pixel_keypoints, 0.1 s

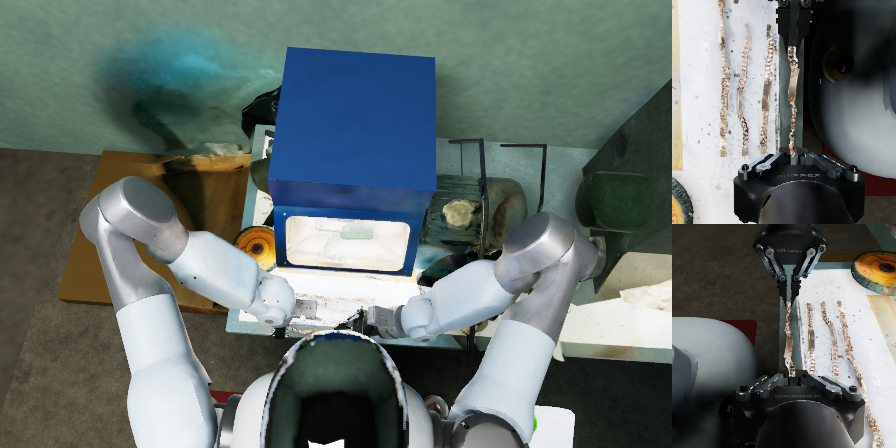R -1 286 1267, -65 26 71, 8 -91 40, 10. L -134 278 1268, -1 40 92, -7 91 -40, 8. Camera 1299, 2 -39 -92

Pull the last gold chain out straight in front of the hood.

R531653507499666507500654505 L445640506449659507450648505
